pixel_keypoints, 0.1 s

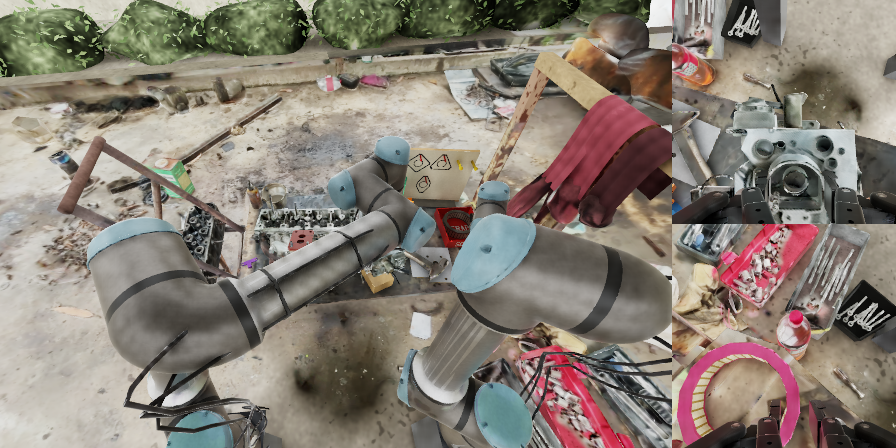R 488 143 972, 20 75 63, -71 55 -44, 27. L 128 51 837, 2 68 74, -93 28 -22, 45. Camera 924, -2 -63 -77

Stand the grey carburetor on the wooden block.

R649525500646558498642568502 L551489511543533518551529507
